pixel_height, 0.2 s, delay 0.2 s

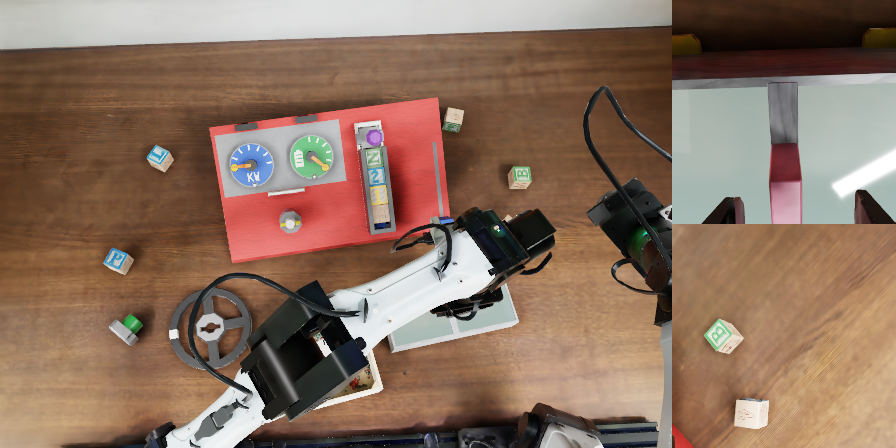R 384 665 254, 20 80 57, 69 29 -66, 88. L 184 833 195, 1 100 -1, 98 -1 21, 40. Camera 895, 1 93 36, 100 -1 0

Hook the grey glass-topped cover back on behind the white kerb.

R631224231500500500501 L449301055499500501501
